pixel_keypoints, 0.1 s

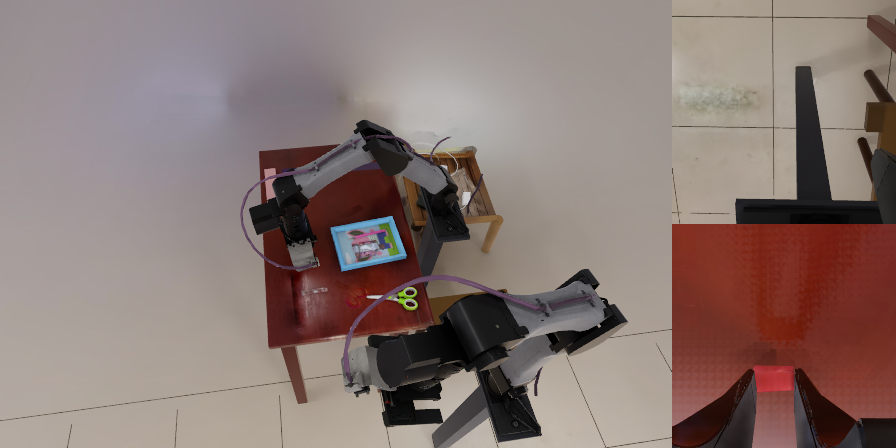R -108 34 1254, 6 54 84, -95 29 -12, 16. L 112 283 752, -43 58 70, -14 -80 58, 86. Camera 1076, 0 -57 -82

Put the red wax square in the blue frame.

R454477485463513486453518485 L608712500559702502574801498
